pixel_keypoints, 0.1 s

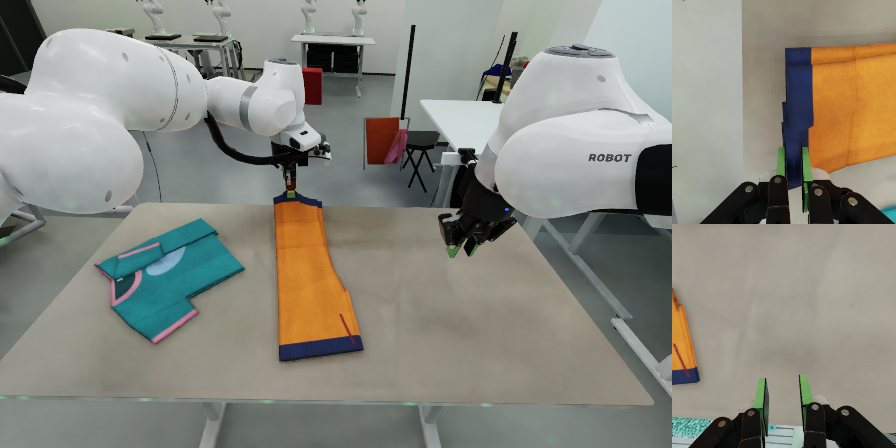R 234 50 591, -6 68 73, 99 -7 15, 33. L -132 -91 897, -5 73 68, 15 68 -72, 12. Camera 578, 3 -79 -61

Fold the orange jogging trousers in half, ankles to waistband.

R651470500610541499638538501 L450381437453442455453434445
